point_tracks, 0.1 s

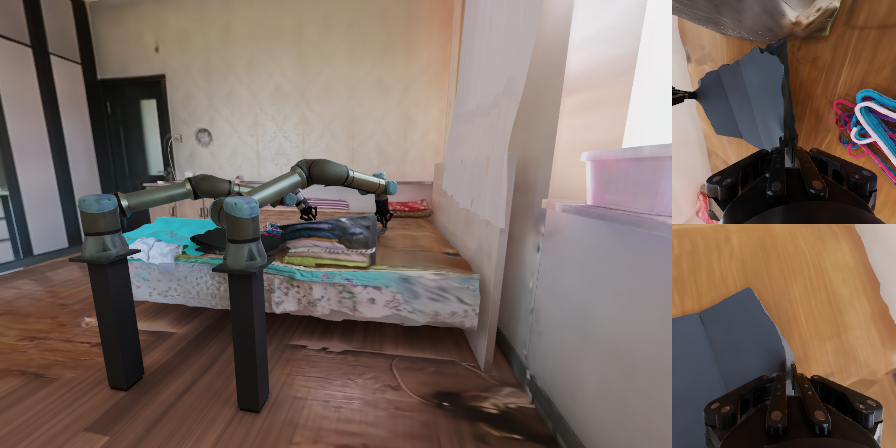R 295 12 1701, 17 94 31, 90 -2 -43, 10. L -131 -13 1776, 55 77 31, -83 54 14, 11. Camera 438, 0 -98 -18
0: (382.3, 207.1, 1.664)
1: (382.3, 226.0, 1.708)
2: (387.1, 225.9, 1.695)
10: (304.2, 207.0, 1.738)
11: (313.3, 223.3, 1.778)
12: (317.3, 220.7, 1.774)

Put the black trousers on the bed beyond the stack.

0: (382.3, 209.4, 1.666)
1: (383.0, 228.2, 1.707)
2: (386.2, 228.2, 1.699)
10: (304.2, 208.6, 1.740)
11: (314.0, 224.4, 1.779)
12: (316.6, 222.7, 1.776)
